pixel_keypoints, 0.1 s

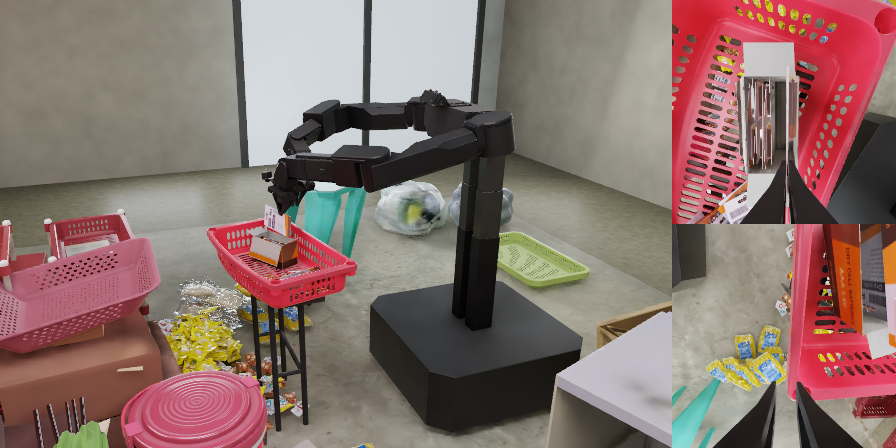R -142 -73 2076, -11 94 32, -85 8 -53, 15. L -177 -39 1952, -21 84 51, 66 -26 71, 2. Camera 797, 0 -94 -34

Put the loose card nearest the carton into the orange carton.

R462418500465468501454469499 L453442503448490500445491503
